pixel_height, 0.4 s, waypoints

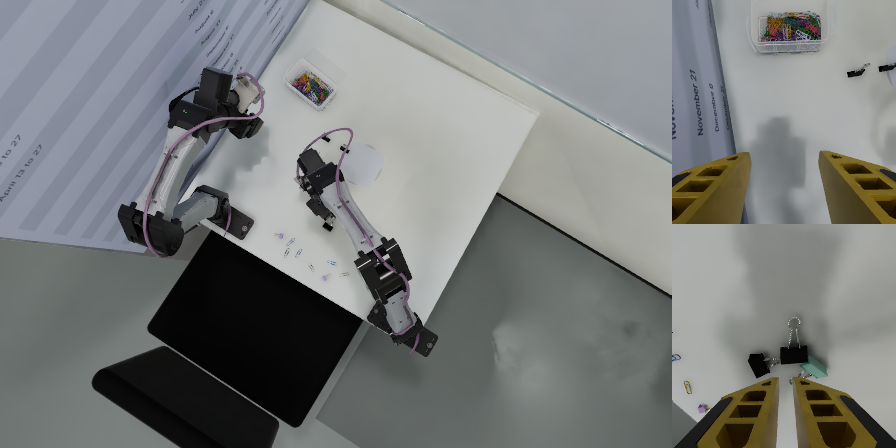R -15 1145 195, 1 99 -10, 73 6 69, 10. L -222 1025 416, 32 87 37, 76 0 -64, 49. Camera 1213, 0 99 13, 100 0 0

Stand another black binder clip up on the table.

R329202058486503500535 L248115188500500500501
